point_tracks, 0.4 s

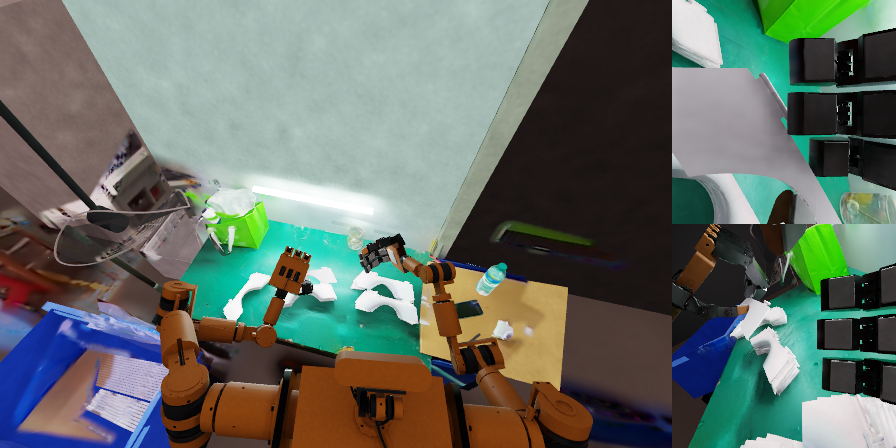R 118 130 1240, -93 27 -27, 4 -63 -78, 46, tips -133 -53 131, -145 -104 130, -123 -133 129, -101 -159 115. L -144 209 1236, -12 44 89, -46 -82 34, 10, tips -136 66 122, -125 96 117, -82 102 107, -59 126 101. Camera 1258, 1 -63 -78
0: (388.8, 246.6, 1.273)
1: (363.0, 258.9, 1.266)
2: (364.8, 250.4, 1.215)
3: (-0.133, -0.053, 0.131)
4: (-0.145, -0.104, 0.130)
5: (-0.123, -0.133, 0.129)
6: (-0.101, -0.159, 0.115)
10: (302.6, 264.5, 1.129)
11: (300.5, 270.4, 1.241)
12: (303.4, 276.6, 1.231)
13: (-0.136, 0.066, 0.122)
14: (-0.125, 0.096, 0.117)
15: (-0.082, 0.102, 0.107)
16: (-0.059, 0.126, 0.101)

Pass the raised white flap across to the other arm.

0: (388.8, 245.9, 1.271)
1: (363.1, 258.3, 1.264)
2: (364.9, 249.9, 1.214)
5: (-0.123, -0.132, 0.128)
6: (-0.100, -0.158, 0.115)
10: (328.4, 252.7, 1.099)
11: (321.8, 260.7, 1.208)
12: (325.7, 266.3, 1.200)
16: (-0.059, 0.127, 0.101)
